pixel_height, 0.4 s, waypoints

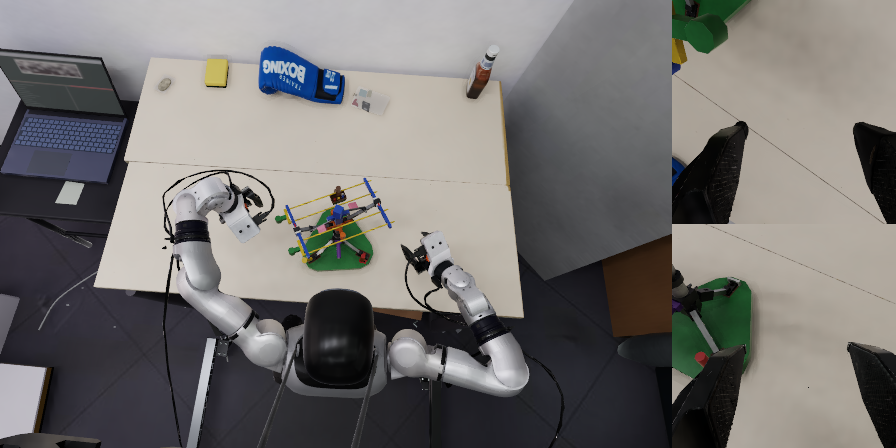R 206 907 276, -44 50 75, 86 0 51, 59. L -196 856 331, 21 97 14, -83 26 -50, 60. Camera 1079, 1 94 33, 100 -1 0

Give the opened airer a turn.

done
